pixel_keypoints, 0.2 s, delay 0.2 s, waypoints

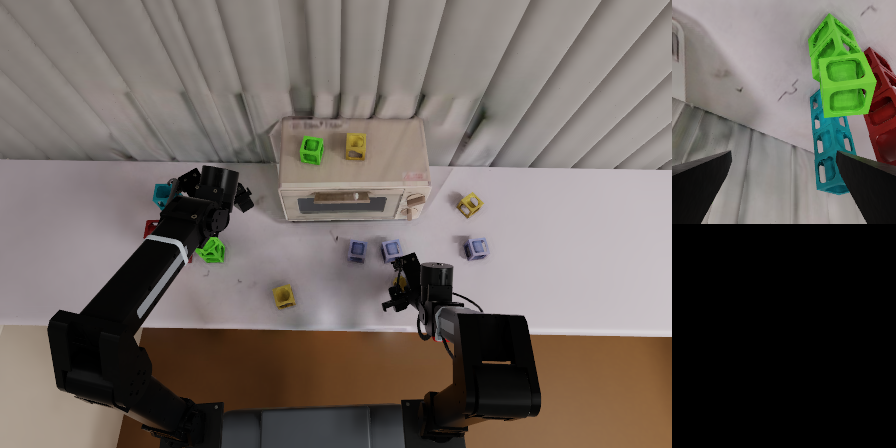R 176 158 949, -16 -8 98, -94 30 -13, 45. L -270 -26 846, -29 -8 95, -82 53 -20, 84. Camera 960, 0 -41 -91

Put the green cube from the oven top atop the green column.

R591608466580583469563592472 L389476490369484495414452490
